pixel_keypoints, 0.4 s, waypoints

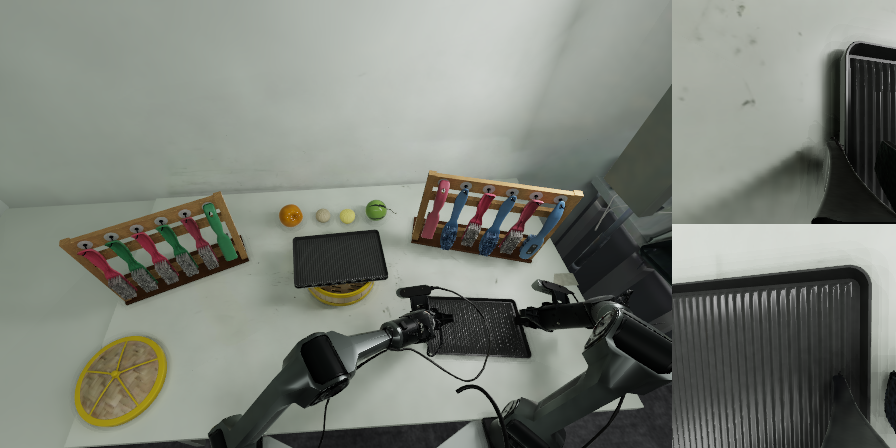R 518 268 927, -31 35 89, 94 26 22, 23. L 253 262 936, 34 18 92, 94 -18 -30, 23. Camera 926, -2 -62 -79

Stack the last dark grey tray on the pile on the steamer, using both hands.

R721637512676641510690646512 L586645515600638512581640515
